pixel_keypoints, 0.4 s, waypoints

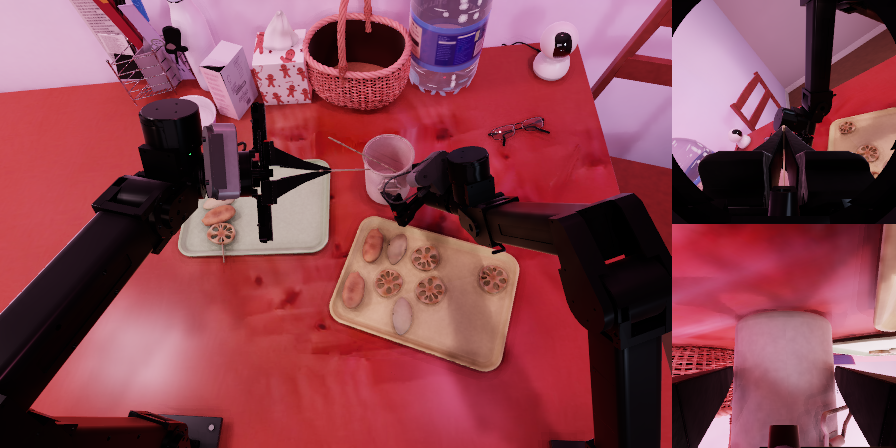R 124 -82 868, -59 -27 76, -69 65 -31, 84. L -18 -68 569, 99 -6 13, 4 99 12, 1. Camera 778, -9 -49 -87

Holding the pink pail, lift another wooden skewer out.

R611457499581411501545464499 L391428499486432498486413499
